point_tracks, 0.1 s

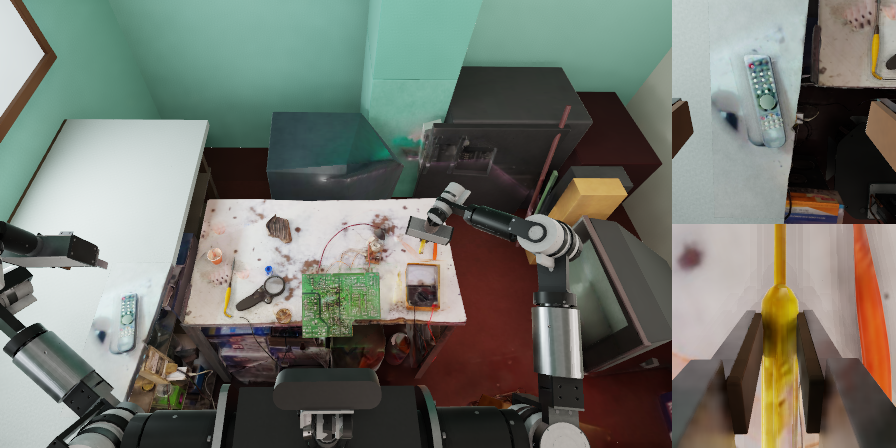R 314 56 1393, 9 27 96, 95 27 -17, 14. L -566 93 879, -3 31 95, 100 -1 3, 74. Camera 1212, 2 -56 -83
0: (428.6, 231.2, 1.278)
1: (419.4, 238.4, 1.395)
2: (428.7, 241.0, 1.390)
10: (49.0, 252.3, 0.765)
11: (106.0, 264.9, 0.881)
12: (63.5, 265.6, 0.878)

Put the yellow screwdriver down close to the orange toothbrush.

0: (427.7, 233.6, 1.289)
1: (420.5, 241.0, 1.406)
2: (426.0, 242.5, 1.402)
